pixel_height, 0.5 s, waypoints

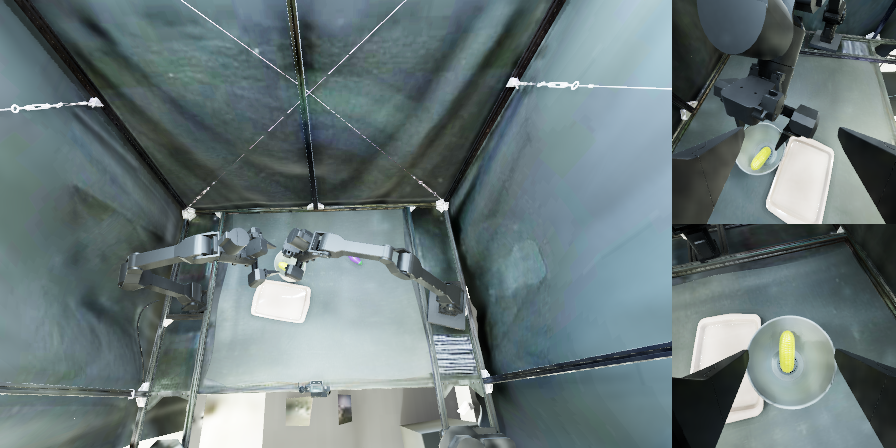R -172 1099 473, -61 78 15, 25 0 97, 82. L -205 962 407, 73 67 16, 21 0 -98, 86. Camera 1266, 0 87 49, 100 0 0

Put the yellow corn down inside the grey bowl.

R291257172500500500503 L274260304500500500500
